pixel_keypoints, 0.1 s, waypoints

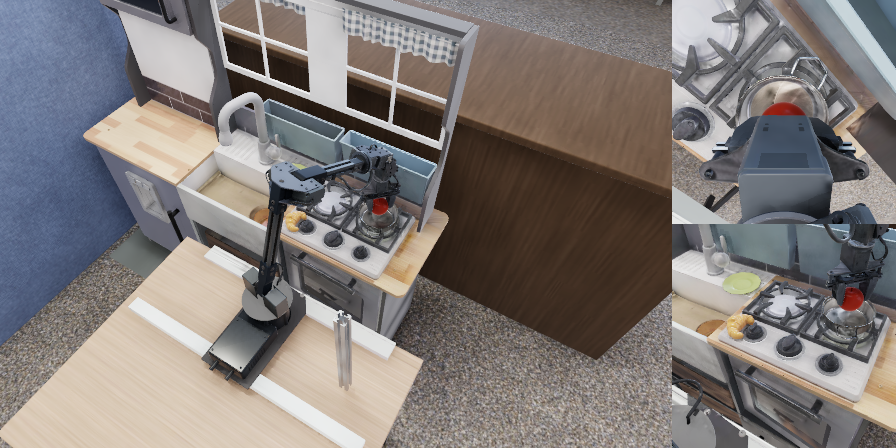R 106 -50 1155, 2 61 80, 97 -21 13, 43. Camera 958, 0 -62 -79

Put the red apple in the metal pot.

R546432523528485519556477522
